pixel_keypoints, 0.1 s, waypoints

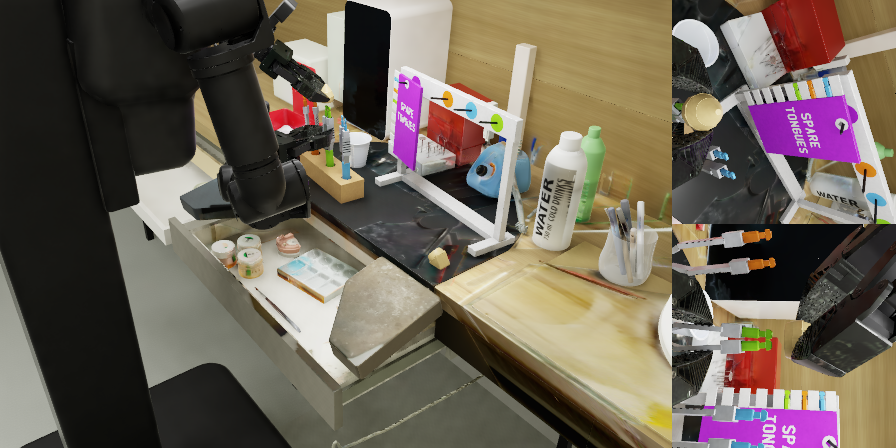R -22 -219 1508, 76 -35 56, 65 38 -65, 23. L -23 -293 1462, 79 54 29, -7 54 -84, 33. Camera 737, -1 -85 -52

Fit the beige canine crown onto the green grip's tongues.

R451384500488361495494365505 L448264501489314510490309491
